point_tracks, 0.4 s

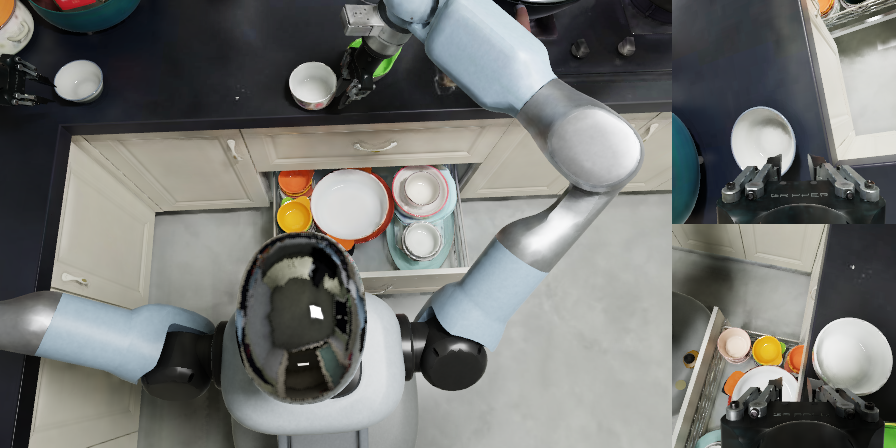R 7 -260 926, -38 32 87, -23 -94 24, 27. L -589 -271 917, 13 -6 99, -12 99 7, 29. Camera 1645, 0 -31 -95
0: (364.4, 63.4, 0.821)
1: (342.2, 109.7, 0.920)
2: (336.9, 89.9, 0.931)
10: (0.8, 77.6, 0.798)
11: (50.8, 105.2, 0.919)
12: (52.6, 81.2, 0.915)

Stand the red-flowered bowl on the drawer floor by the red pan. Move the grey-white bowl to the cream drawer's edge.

0: (353.0, 51.0, 0.819)
1: (331.5, 98.2, 0.918)
2: (326.6, 77.8, 0.929)
10: (0.8, 77.7, 0.798)
11: (50.7, 105.6, 0.919)
12: (52.5, 81.1, 0.915)
